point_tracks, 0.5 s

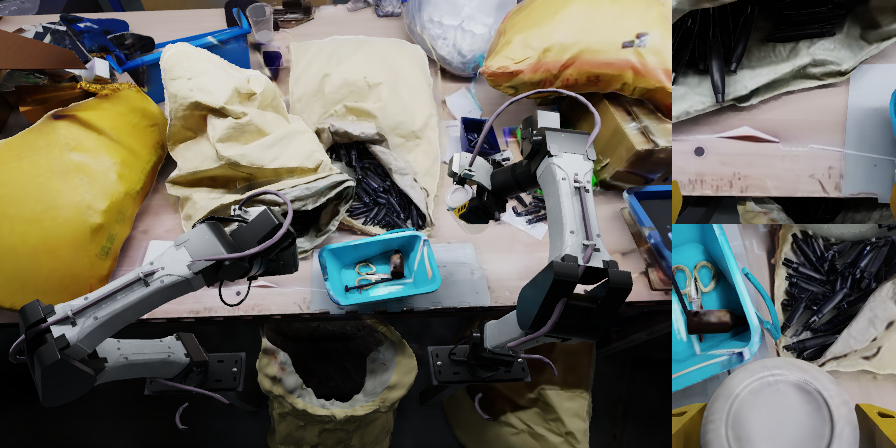R 257 -54 819, -55 22 81, 22 -90 39, 61. L -148 69 819, 5 5 100, 99 -9 -5, 93. Camera 926, -2 -50 -87
0: (514.5, 179.4, 0.722)
1: (459.4, 215.0, 0.803)
2: (463.1, 180.6, 0.834)
10: (248.1, 260.4, 0.700)
11: (291.0, 255.3, 0.817)
12: (236.9, 260.3, 0.822)

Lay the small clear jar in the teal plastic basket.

0: (482.3, 184.5, 0.700)
1: (439.1, 216.2, 0.797)
2: (439.5, 197.9, 0.812)
10: (208.8, 268.4, 0.696)
11: (257.9, 261.4, 0.813)
12: (203.0, 264.0, 0.819)
